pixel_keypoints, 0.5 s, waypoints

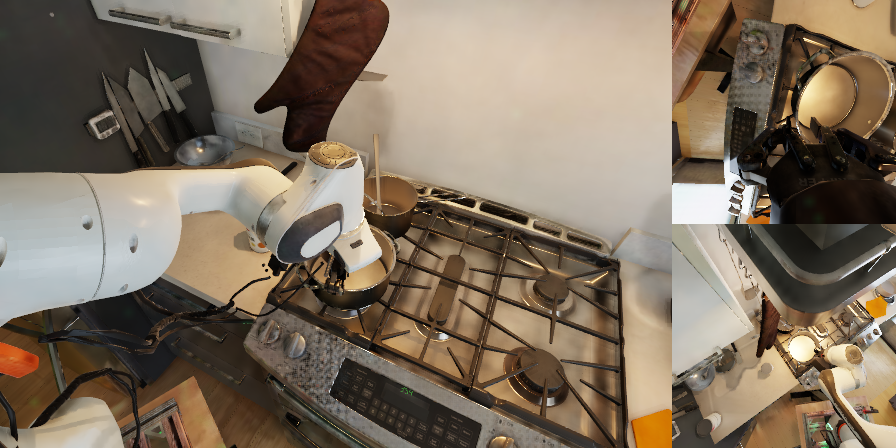R 12 121 765, 4 63 77, 26 -76 60, 40. Camera 788, -1 -71 -70

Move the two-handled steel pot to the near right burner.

R501562565499623560506588557
